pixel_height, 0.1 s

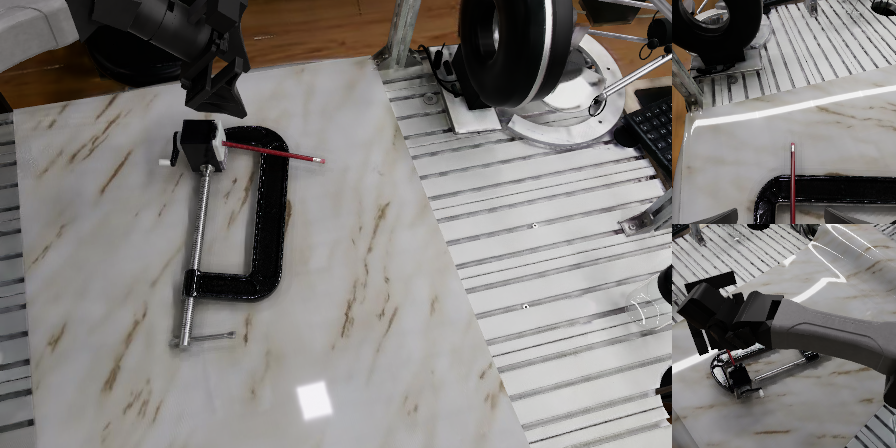R -87 647 524, 78 63 1, 0 2 -100, 74. Camera 819, 6 89 45, 100 -7 0

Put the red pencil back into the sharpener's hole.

R238096173496504500499
